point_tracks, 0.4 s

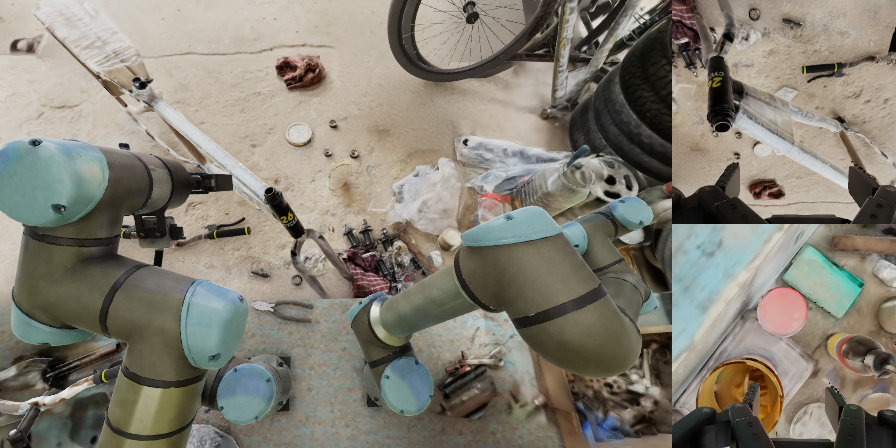R 639 93 964, -3 38 93, -64 -71 27, 58. L -249 -74 568, -1 -13 99, -100 3 -1, 88. Camera 1135, 3 -38 -93
0: (569.6, 241.3, 0.853)
1: (552.1, 263.2, 0.953)
2: (531.4, 244.7, 0.975)
10: (164.9, 183.4, 0.449)
11: (170.4, 184.4, 0.567)
12: (229.4, 183.0, 0.568)

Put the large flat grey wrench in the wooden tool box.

0: (567.4, 242.5, 0.834)
1: (549.7, 264.9, 0.935)
2: (528.6, 245.9, 0.956)
10: (156.5, 173.9, 0.426)
11: (163.9, 177.0, 0.545)
12: (225.5, 175.6, 0.546)
